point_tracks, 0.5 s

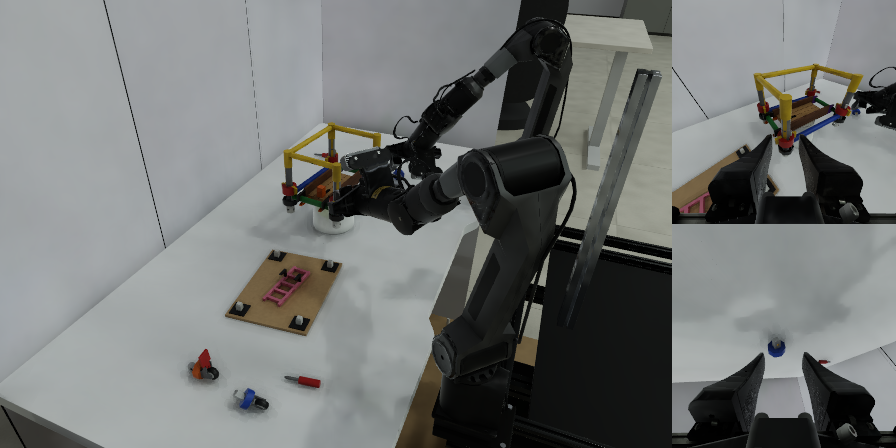R 169 -146 1305, -28 40 87, -95 -1 -30, 48. L 22 -58 969, -45 -17 88, 88 -26 40, 34. Camera 643, 0 -84 -55
0: (421.8, 141.5, 1.200)
1: (413.9, 167.5, 1.315)
2: (389.7, 166.4, 1.295)
10: (381.0, 201.5, 0.864)
11: (359.9, 190.2, 0.980)
12: (335.2, 196.9, 0.959)

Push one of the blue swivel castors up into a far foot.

0: (414.9, 141.6, 1.178)
1: (415.0, 163.4, 1.296)
2: (389.2, 165.7, 1.284)
10: (380.9, 201.5, 0.864)
11: (360.0, 190.1, 0.980)
12: (334.9, 196.9, 0.958)
